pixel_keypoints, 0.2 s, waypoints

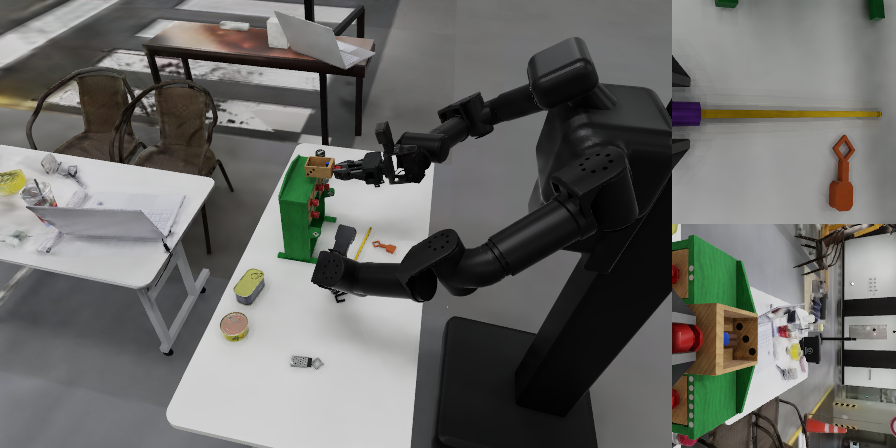R 11 -150 1247, -94 4 34, 22 -67 71, 20. L 27 160 1311, 21 21 95, 93 25 -26, 37. Camera 1042, 0 -73 -69

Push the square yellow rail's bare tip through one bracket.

R556424504514432509515426498 L502573503520585502499576504
